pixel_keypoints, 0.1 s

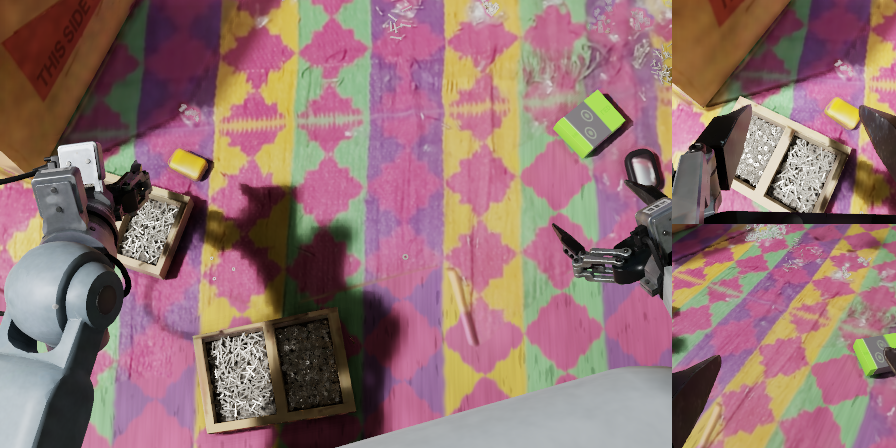R 294 -24 993, -41 -54 73, 86 -49 12, 101. L -278 -67 1040, -11 -44 89, 99 -15 5, 69. Camera 1183, 0 -26 -96

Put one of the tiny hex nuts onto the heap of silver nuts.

L284489502325449509274458510
